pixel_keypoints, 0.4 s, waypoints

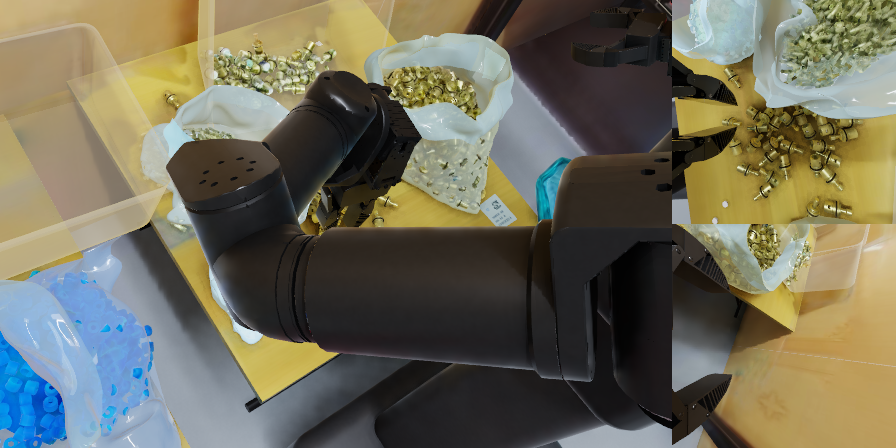R 412 -331 1119, -80 -23 55, 54 -67 51, 94. L 5 0 967, -22 54 82, 88 -25 40, 27. Camera 884, 25 -46 -85

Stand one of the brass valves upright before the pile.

L534446519529515513499525513
